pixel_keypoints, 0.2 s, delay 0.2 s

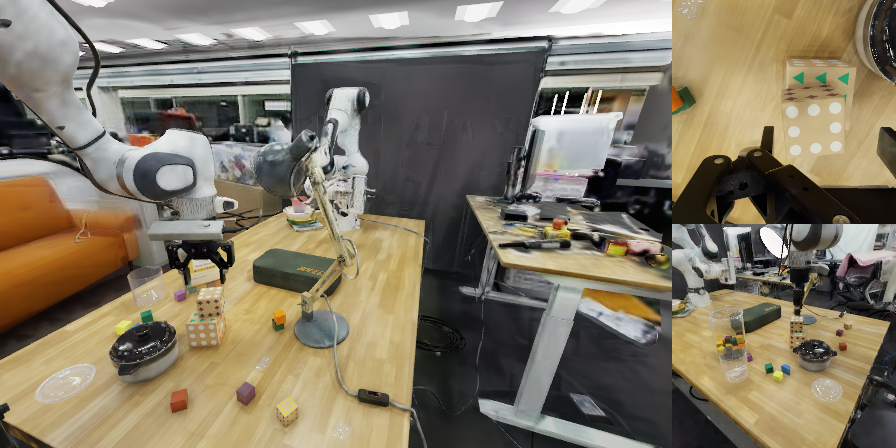R -317 139 669, -4 95 31, -99 0 -13, 76. Camera 515, 2 -95 -32

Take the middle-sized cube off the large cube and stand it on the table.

R368527520396592523350596514
